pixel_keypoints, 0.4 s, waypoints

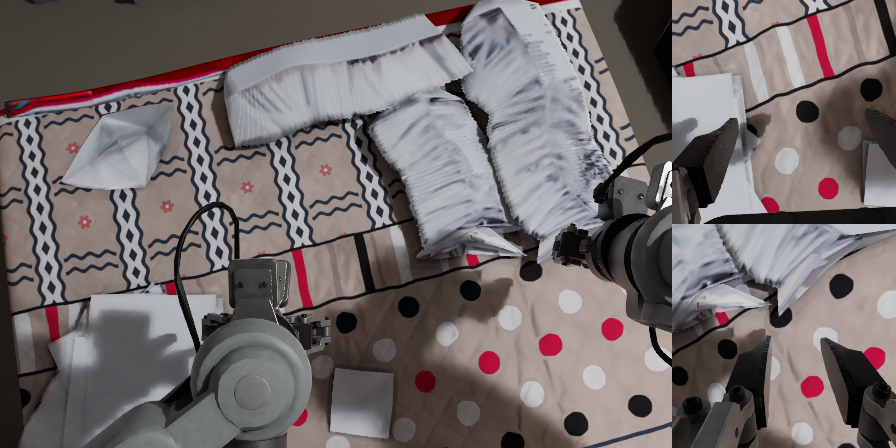R 262 36 1067, -7 6 100, 97 24 5, 34. L -73 107 1053, -3 -2 100, 100 1 3, 80. Camera 1137, 0 -34 -94

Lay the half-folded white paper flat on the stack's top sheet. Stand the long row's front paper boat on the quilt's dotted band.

R740469566697508558735539548 L530722533571759521483749526
